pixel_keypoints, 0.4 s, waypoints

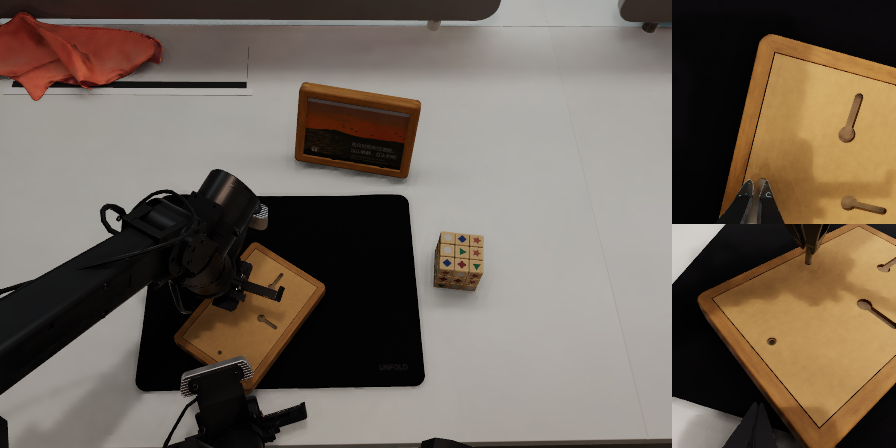R -137 205 848, -27 -45 85, 95 -25 17, 0. L -142 81 882, 5 27 96, 95 30 -13, 6. Camera 857, 3 -50 -87

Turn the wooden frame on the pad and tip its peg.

R436842509401745504416737506 L367563496396597497381590496
